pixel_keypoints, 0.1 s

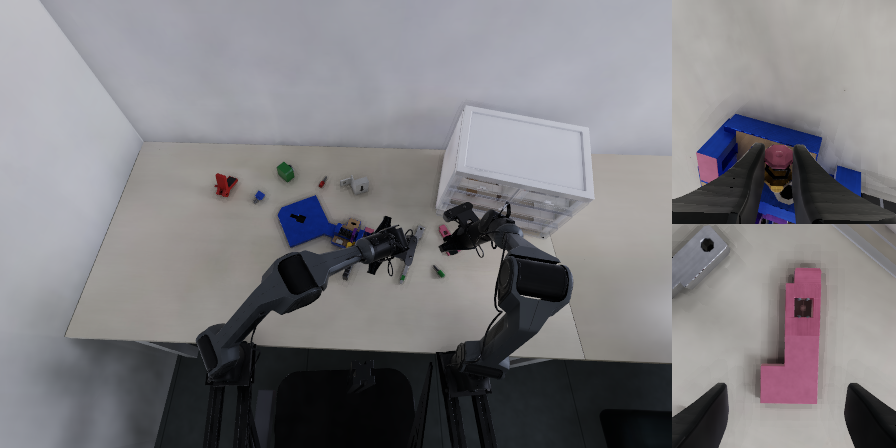R 354 55 1024, -9 24 97, 92 -34 17, 65. L 112 67 1021, -10 13 99, -30 94 -15, 15. Camera 992, -1 -46 -89

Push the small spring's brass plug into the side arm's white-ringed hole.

R639515500606536499632520501 L545532507534540507536531505
